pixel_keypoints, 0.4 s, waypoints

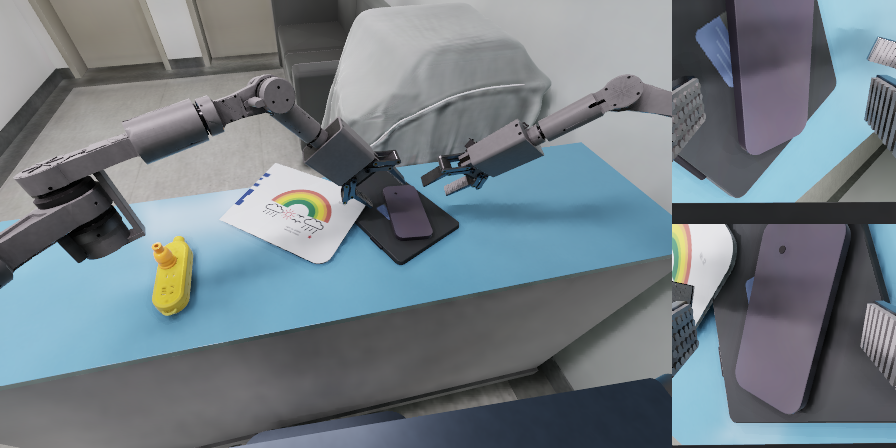R 215 -81 693, -65 36 67, 75 16 64, 78. L 108 -68 686, 68 41 60, 72 -52 -46, 79. Base. Head -8 48. Camera 556, -1 -66 -75

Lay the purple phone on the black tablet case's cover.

R660385467589418467616437476 L512390463571413463531458471 B500500500 E500499
